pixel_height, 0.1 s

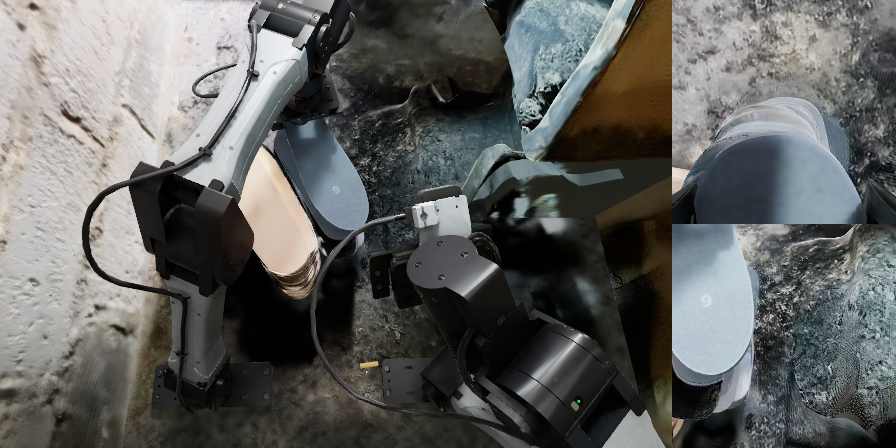R 104 475 143, -16 65 74, 97 -2 23, 98. L -55 572 391, -9 97 24, 95 2 30, 70. Camera 717, 1 95 32, 100 -1 0

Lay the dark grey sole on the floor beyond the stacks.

R401243228495486500500 L306112165503497499460
